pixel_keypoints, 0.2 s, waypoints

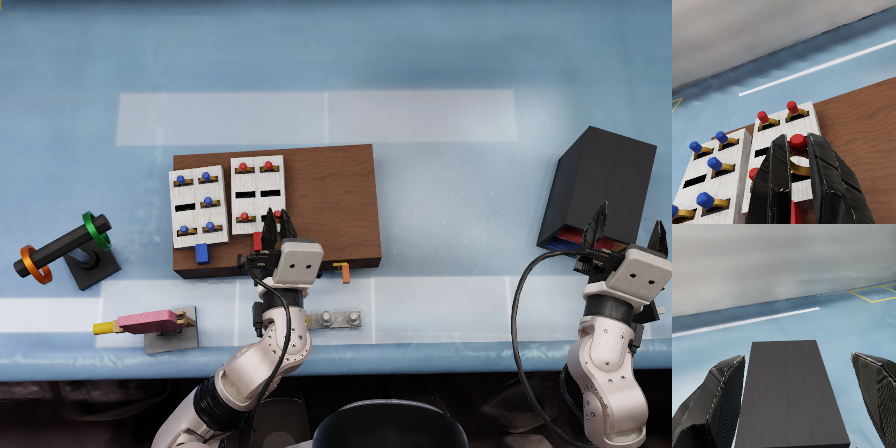R 346 -4 753, 36 -87 33, 93 35 -11, 60. L -77 -8 834, -11 -87 49, 94 6 32, 11. Camera 940, 0 -27 -96

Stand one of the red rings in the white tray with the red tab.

R769634500757476500827513499 L453610504447485501428487505
